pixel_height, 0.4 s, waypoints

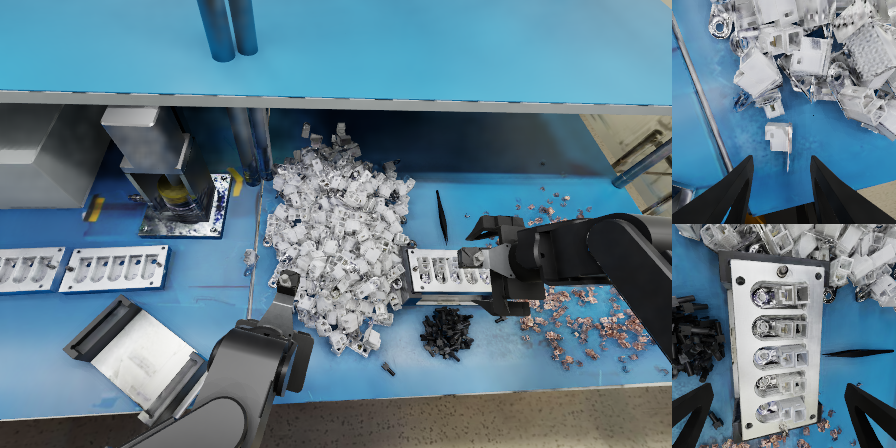R 271 461 196, -24 94 26, -1 -27 96, 100. L -44 506 77, 7 97 24, 97 -1 -23, 43. Camera 553, 7 86 51, 100 -8 0

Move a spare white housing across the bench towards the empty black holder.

R470269084500500501501 L282347048500500501501
